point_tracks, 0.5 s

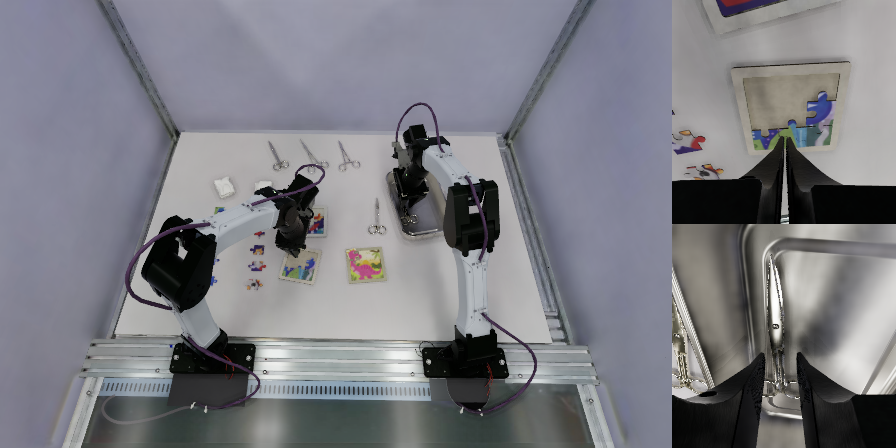R 211 -64 1113, -14 36 92, 97 -15 21, 24. L -108 75 991, 10 33 94, 97 17 -16, 0. Camera 942, 0 -52 -86
0: (419.1, 184.9, 1.002)
1: (398.6, 204.1, 1.108)
2: (411.9, 202.1, 1.117)
10: (286.1, 238.7, 0.878)
11: (299.8, 252.2, 0.989)
12: (292.7, 250.9, 0.992)

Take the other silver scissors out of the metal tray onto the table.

0: (419.2, 185.5, 1.005)
1: (402.4, 204.3, 1.113)
2: (409.2, 203.2, 1.117)
10: (286.1, 238.7, 0.878)
11: (299.8, 252.1, 0.989)
12: (292.7, 250.8, 0.992)
